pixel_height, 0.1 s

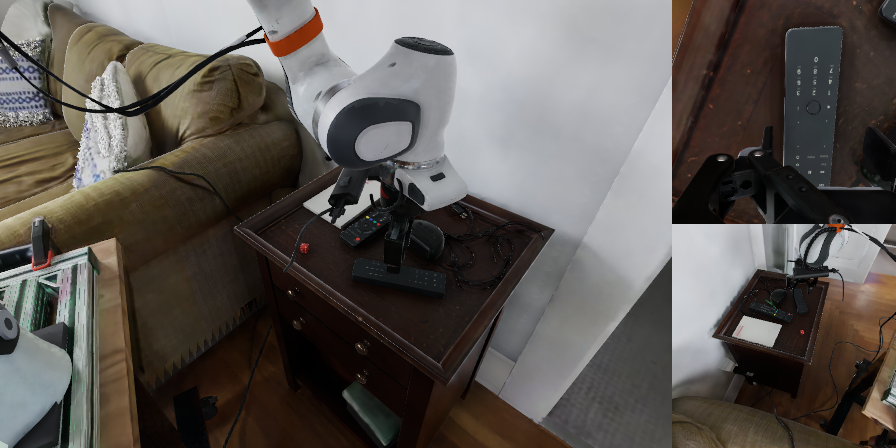R 92 460 456, -1 100 0, 29 0 96, 70. Camera 522, -2 64 77, 100 3 0

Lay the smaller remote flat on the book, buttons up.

R400255062500501500501
